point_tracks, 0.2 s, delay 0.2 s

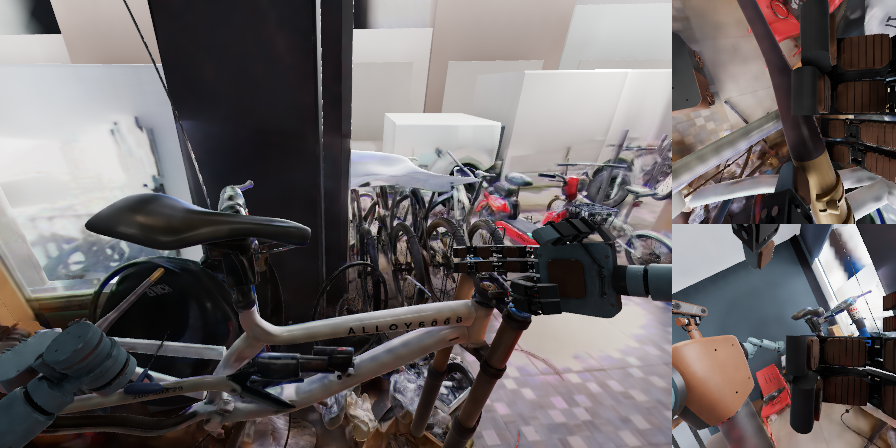R 260 51 440, -87 -8 -48, 46 -47 -75, 144, tips -79 -43 124, -125 -204 92, -100 -216 87, -14 -81 61, 5 -92 52. L -576 316 608, 10 87 48, -99 14 -5, 33, tips -72 79 104, -77 126 112, -50 127 108, -12 82 60, 8 92 53. Base. Head 0 24. Camera 1571, -1 -91 -42
0: (548.8, 259.6, 0.498)
1: (464.6, 275.9, 0.502)
2: (564.7, 233.8, 0.378)
3: (-0.079, -0.043, 0.124)
4: (-0.125, -0.204, 0.092)
5: (-0.100, -0.216, 0.087)
6: (-0.014, -0.081, 0.061)
7: (0.005, -0.092, 0.052)
10: (24.9, 335.6, 0.550)
11: (47.3, 377.2, 0.606)
12: (73.3, 372.9, 0.609)
13: (-0.072, 0.079, 0.104)
14: (-0.077, 0.126, 0.112)
15: (-0.050, 0.127, 0.108)
16: (-0.012, 0.082, 0.060)
17: (0.008, 0.092, 0.053)
base: (0.000, 0.000, 0.000)
head: (0.000, 0.427)

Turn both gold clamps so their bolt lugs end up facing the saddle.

0: (549.6, 257.3, 0.496)
1: (464.7, 273.4, 0.500)
2: (566.4, 230.7, 0.376)
5: (-0.100, -0.217, 0.087)
6: (-0.014, -0.082, 0.062)
7: (0.005, -0.092, 0.053)
10: (23.7, 332.8, 0.547)
11: (55.0, 373.8, 0.604)
12: (64.9, 372.1, 0.605)
16: (-0.012, 0.082, 0.061)
